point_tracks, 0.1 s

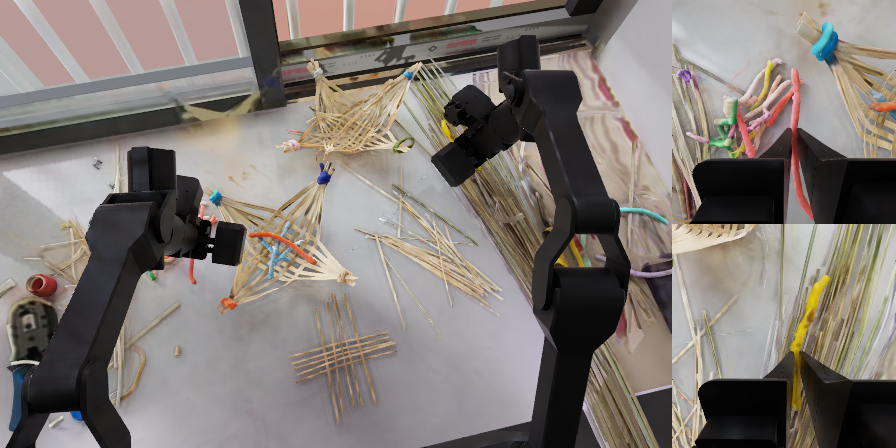R 225 -123 810, -20 16 97, 77 -59 25, 3. L -230 24 743, -3 7 100, 99 15 2, 3. Camera 753, 0 -39 -92
0: (501.3, 129.6, 0.694)
1: (459.5, 157.6, 0.807)
2: (468.7, 150.4, 0.813)
10: (168.6, 235.4, 0.623)
11: (200.6, 240.1, 0.743)
12: (186.6, 237.9, 0.743)

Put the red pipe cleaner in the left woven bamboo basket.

0: (501.1, 129.7, 0.694)
1: (460.0, 157.2, 0.807)
2: (467.9, 151.0, 0.812)
10: (168.7, 235.5, 0.624)
11: (199.8, 240.0, 0.743)
12: (187.5, 238.1, 0.743)
